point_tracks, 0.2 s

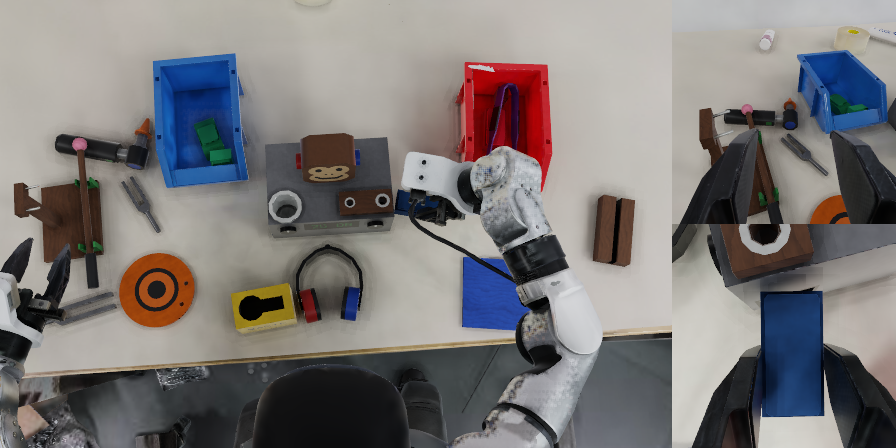R 120 -26 900, -48 16 86, 18 -94 28, 30. L -335 29 754, 16 -85 50, 99 15 -6, 41. Camera 922, 0 -26 -97
0: (481.5, 187.0, 0.797)
1: (420.0, 222.2, 0.893)
2: (425.4, 188.3, 0.907)
10: (2.8, 347.7, 0.694)
11: (71.3, 253.4, 0.752)
12: (20.6, 245.1, 0.756)

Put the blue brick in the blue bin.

0: (483.8, 187.7, 0.794)
1: (421.4, 217.3, 0.892)
2: (425.1, 192.7, 0.901)
10: (5.5, 347.8, 0.695)
11: (74.6, 253.9, 0.753)
12: (23.1, 244.8, 0.756)
